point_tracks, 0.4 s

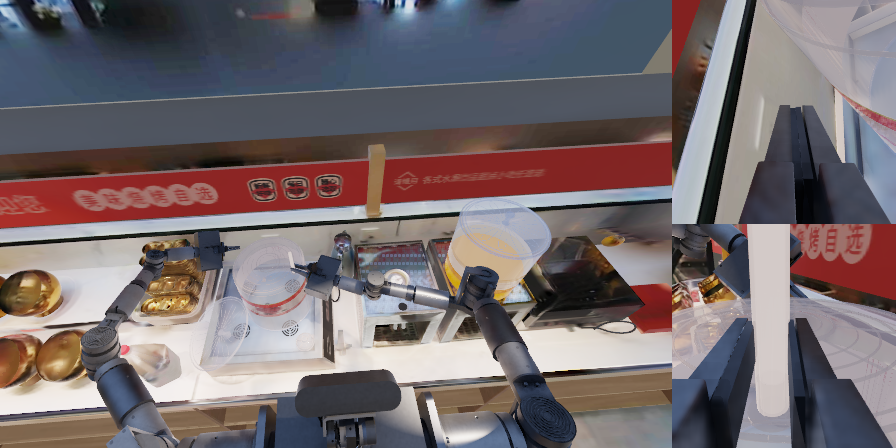R -150 162 1105, -94 -24 25, 35 -70 63, 12. L -416 100 1250, 71 -4 70, 13 99 -7, 0. Camera 1380, -3 -68 -73
0: (325.4, 277.3, 1.075)
1: (293.4, 271.3, 1.095)
2: (297.1, 264.6, 1.115)
10: (207.2, 251.0, 1.166)
11: (236.6, 250.3, 1.249)
12: (236.1, 245.6, 1.250)

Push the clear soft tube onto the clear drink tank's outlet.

0: (325.9, 278.1, 1.081)
1: (294.6, 271.3, 1.104)
2: (297.5, 266.1, 1.120)
